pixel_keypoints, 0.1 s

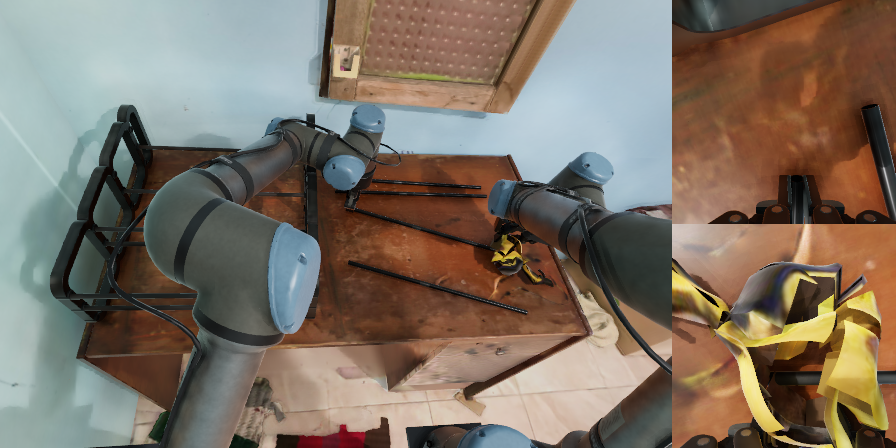R 457 44 1018, -21 52 83, -95 -32 -5, 46. L 42 -50 1060, -11 56 82, 25 -79 57, 11. Camera 856, 10 -56 -82

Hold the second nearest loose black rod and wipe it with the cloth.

R698487495673525495664521497 L521432500516469497513478503
